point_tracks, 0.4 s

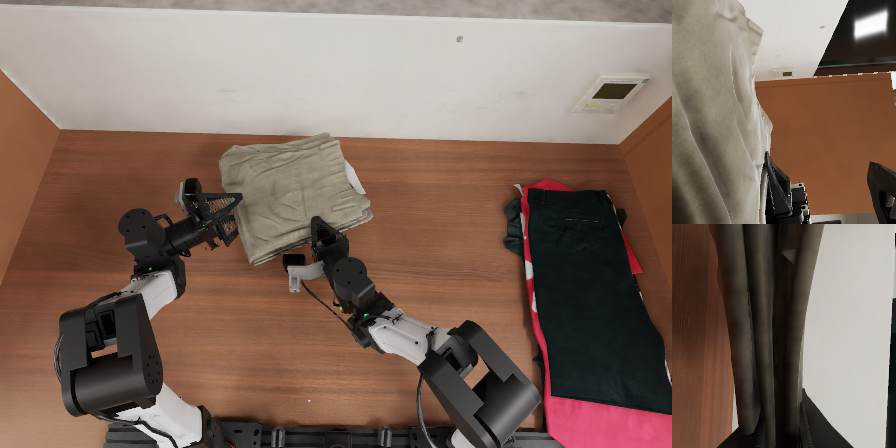R -40 1 809, -41 -77 48, -2 -52 -85, 13. L -188 -30 783, 87 -44 21, 3 -39 -92, 91. Camera 904, 2 -42 -91
0: (340.9, 273.1, 0.751)
1: (316.8, 228.7, 0.822)
2: (315.8, 220.4, 0.795)
10: (183.8, 235.5, 0.757)
11: (235.7, 196.1, 0.732)
12: (246.5, 219.9, 0.834)

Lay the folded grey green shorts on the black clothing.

0: (363.1, 284.5, 0.729)
1: (351.8, 230.7, 0.796)
2: (352.0, 225.9, 0.778)
10: (174.5, 249.2, 0.762)
11: (223.2, 205.0, 0.743)
12: (236.0, 230.2, 0.842)
